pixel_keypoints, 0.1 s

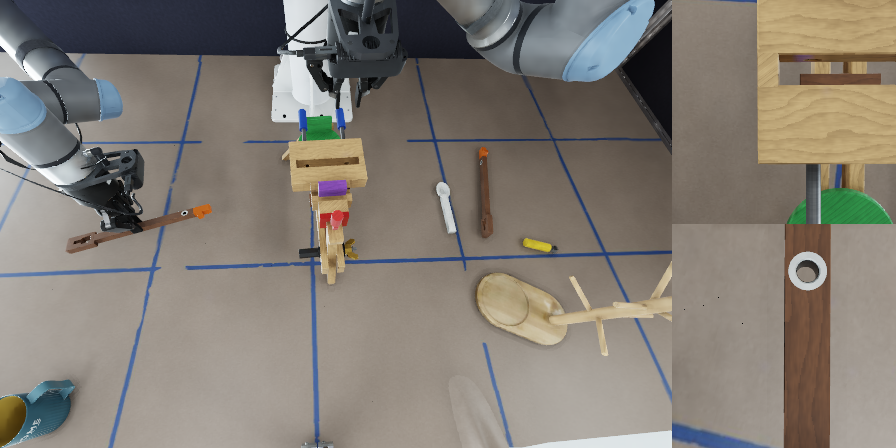R -458 3 642, 2 56 83, 34 78 -53, 18. L 20 -214 483, -5 32 95, -99 8 -8, 32. Camera 703, 5 -41 -91

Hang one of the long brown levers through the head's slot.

R284415433325480417322491425 L519214500496316500526314500
